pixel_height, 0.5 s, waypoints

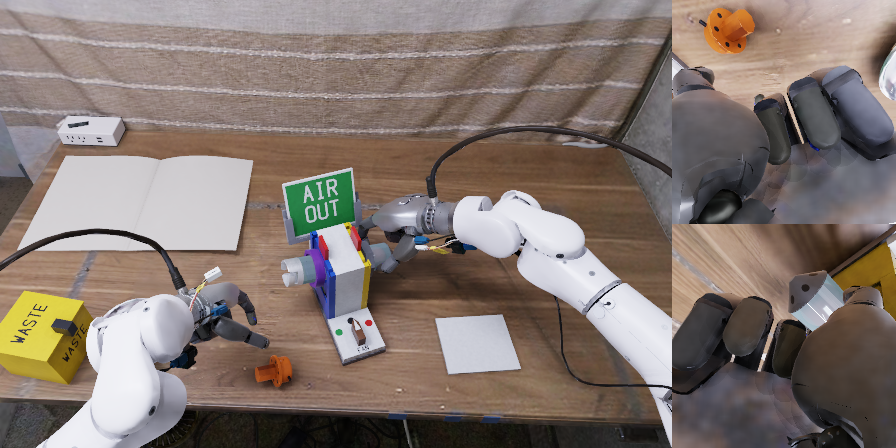R 85 722 558, -33 94 -11, 32 0 -95, 45, tips -17 -140 238, -16 -193 238, 4 -138 136, 28 -137 128, 36 -151 114. L -120 713 390, 40 90 -18, -43 36 83, 50, tips -60 139 223, -58 199 224, -24 140 124, -1 144 121, 16 150 113. Camera 824, 1 75 66, 100 -1 0

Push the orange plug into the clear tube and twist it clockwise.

R376257102500500500455t500500500 L251356076495498497499l500500500
